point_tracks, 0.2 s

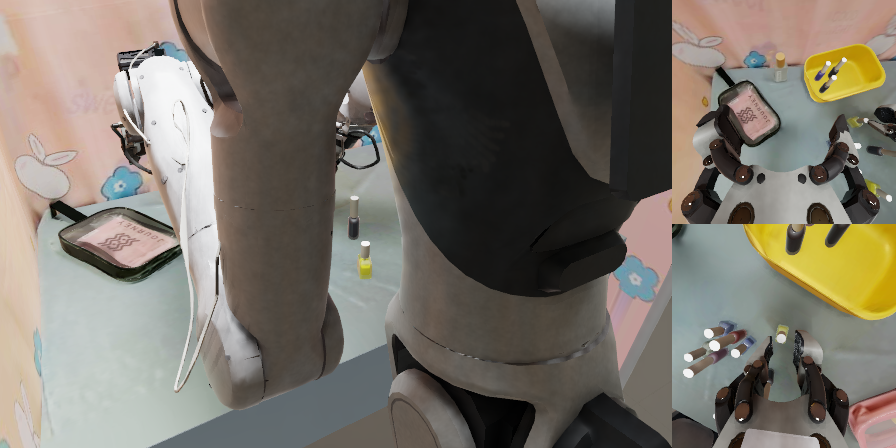R -45 -89 988, -47 59 65, 36 -54 76, 28. L -268 -135 833, -29 4 96, 93 -23 29, 121. Camera 582, 1 -82 -57
0: (342.5, 134.0, 0.910)
1: (307.4, 183.9, 0.970)
2: (317.4, 172.1, 1.007)
10: (170.2, 124.2, 0.718)
11: (214.8, 133.4, 0.854)
12: (126.7, 149.4, 0.813)

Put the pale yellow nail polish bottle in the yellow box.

0: (342.1, 145.2, 0.921)
1: (307.6, 194.2, 0.980)
2: (317.4, 182.2, 1.017)
